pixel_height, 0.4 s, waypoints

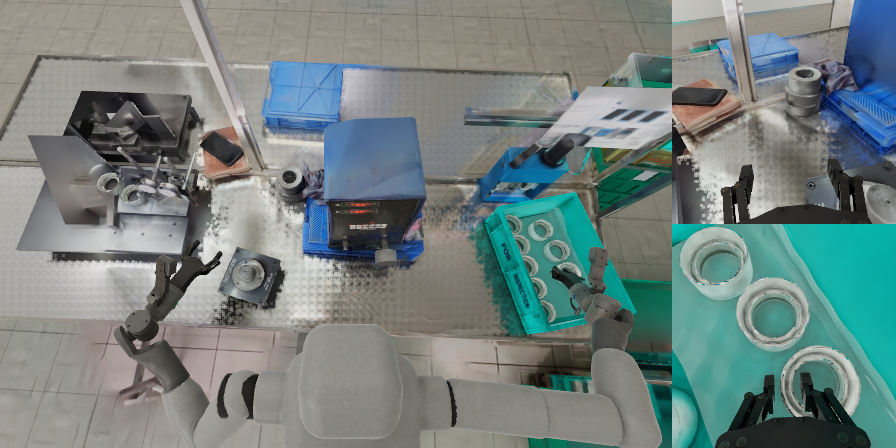R 738 1114 271, 19 76 62, 96 -1 -28, 25. L -383 950 297, 43 24 87, 90 -2 -44, 72. Camera 1145, -1 93 37, 100 1 0

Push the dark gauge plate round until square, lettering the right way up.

R560271029500500500504
